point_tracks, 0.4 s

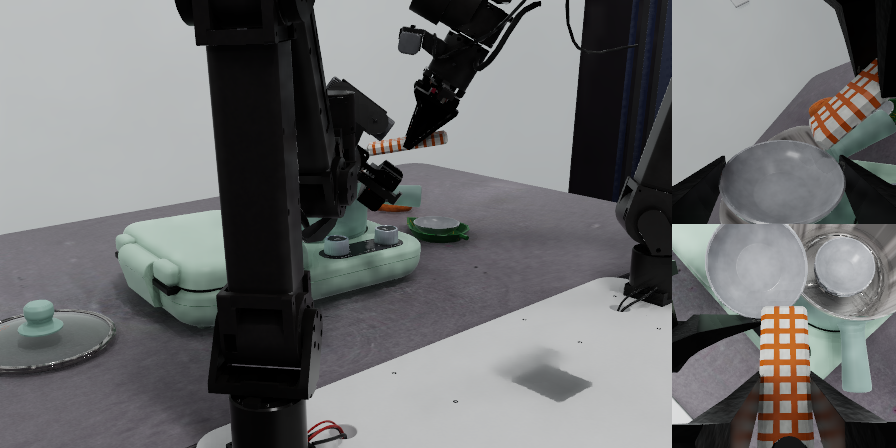R 100 -112 964, -49 82 29, 10 -28 96, 33. L 11 -96 952, 12 -25 96, 81 58 5, 78. Camera 361, 0 -96 -27
0: (460.9, 57.8, 0.929)
1: (412.0, 142.5, 0.938)
2: (412.2, 135.8, 0.989)
10: (332.8, 167.0, 0.837)
11: (375.1, 172.4, 0.954)
12: (314.0, 128.2, 0.950)

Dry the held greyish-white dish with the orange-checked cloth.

0: (463.1, 58.2, 0.930)
1: (414.8, 142.2, 0.945)
2: (414.9, 137.2, 0.984)
10: (332.6, 167.7, 0.837)
11: (370.3, 170.8, 0.955)
12: (317.0, 132.3, 0.950)
